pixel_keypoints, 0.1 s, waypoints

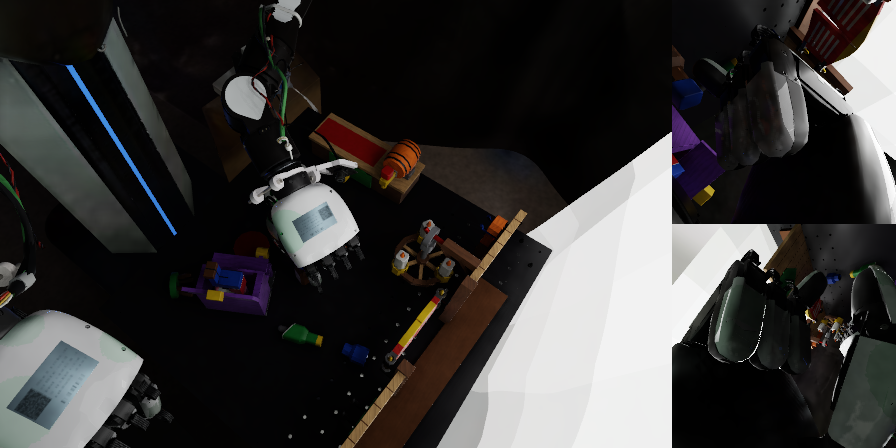R -199 157 426, 24 13 96, -82 -50 28, 21, tips 38 96 69, 40 49 74, 24 75 5, 40 72 -8, 55 71 -20. L -46 57 671, -29 63 72, 59 71 -39, 31, tips 17 -101 81, 17 -43 83, 14 -73 18, 31 -74 7, 48 -74 -3. Camera 665, 0 -48 -88

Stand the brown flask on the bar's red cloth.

R165815499304777499268730502t500500500i500501500 L489484513478584510457543512t500501500i500499500m500500500
